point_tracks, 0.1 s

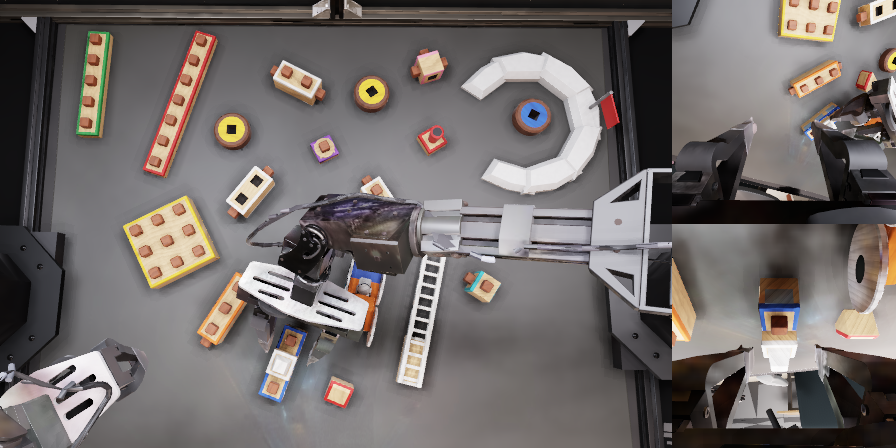R -59 159 635, -20 70 69, 94 33 -6, 49. L -224 156 515, 21 7 98, 83 -54 -14, 55. Camera 712, 0 -14 -99
0: (304.3, 292.4, 0.552)
1: (264.2, 340.2, 0.637)
2: (315.6, 358.9, 0.633)
10: (22.6, 410.3, 0.397)
11: (146.3, 357.4, 0.509)
12: (90.1, 394.1, 0.520)

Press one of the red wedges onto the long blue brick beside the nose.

0: (334.4, 278.9, 0.488)
1: (282.7, 333.8, 0.572)
2: (342.7, 343.4, 0.580)
10: (42.7, 404.6, 0.402)
11: (156.0, 348.0, 0.516)
12: (109.7, 401.9, 0.521)
